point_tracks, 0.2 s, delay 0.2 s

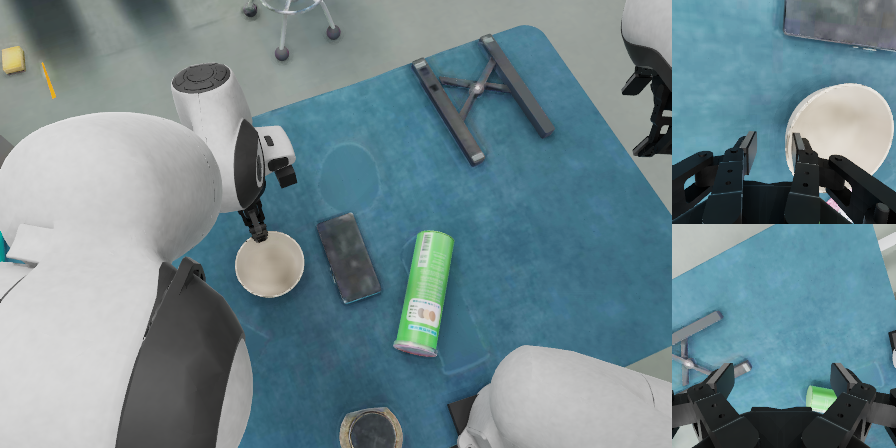R 388 -134 670, 0 36 93, -5 93 -36, 85. L -137 2 887, 7 54 84, 37 77 -52, 32. Camera 891, 0 -36 -93
0: (697.1, 58.9, 0.558)
1: (630.4, 86.4, 0.689)
2: (643.7, 155.9, 0.651)
10: (240.5, 182.9, 0.786)
11: (260.7, 237.0, 0.874)
12: (251.8, 213.6, 0.901)

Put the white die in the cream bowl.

0: (697.2, 58.9, 0.558)
1: (630.3, 86.3, 0.689)
2: (643.7, 156.0, 0.651)
10: (222.6, 201.2, 0.718)
11: (241.2, 260.2, 0.806)
12: (231.2, 224.4, 0.838)
